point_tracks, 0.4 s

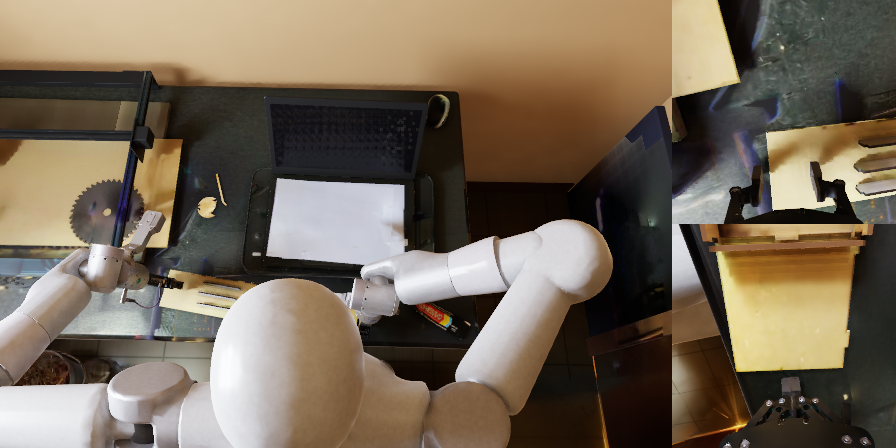R 65 231 1204, -4 36 93, 17 -92 36, 0. L -401 142 1224, 16 22 96, 98 12 -19, 45. Camera 1221, 0 -36 -93
0: (368.4, 311.9, 1.092)
1: (362.9, 326.5, 1.200)
2: (364.2, 318.1, 1.207)
10: (141.3, 277.6, 1.109)
11: (180.4, 285.5, 1.218)
12: (155.3, 281.7, 1.230)

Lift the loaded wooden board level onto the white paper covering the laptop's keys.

0: (368.1, 312.7, 1.099)
1: (362.7, 327.1, 1.207)
2: (364.0, 318.7, 1.214)
10: (143.0, 278.5, 1.116)
11: (181.9, 286.3, 1.225)
12: (156.8, 282.6, 1.237)
